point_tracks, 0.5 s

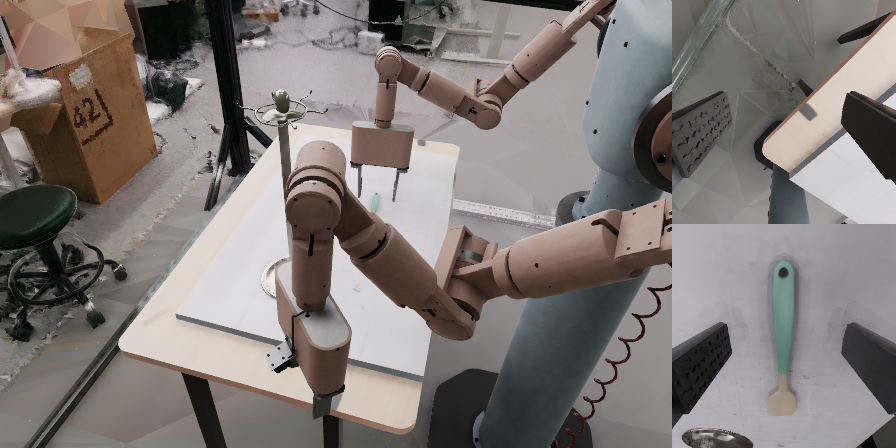R 107 -80 1268, -5 87 49, 99 12 -12, 82. L -40 234 709, -5 77 63, -43 -59 68, 81. Camera 769, 0 -78 -63
0: (381.0, 150.1, 1.210)
1: (357.5, 191.4, 1.274)
2: (396.4, 195.7, 1.262)
10: (310.1, 332.0, 0.633)
11: (295.8, 356.8, 0.744)
12: (323.0, 413.6, 0.674)

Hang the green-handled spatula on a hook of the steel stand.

0: (380.0, 156.0, 1.220)
1: (358.1, 196.9, 1.284)
2: (394.3, 200.9, 1.272)
10: (309.9, 332.0, 0.633)
11: (295.7, 356.8, 0.744)
12: (322.9, 413.5, 0.674)
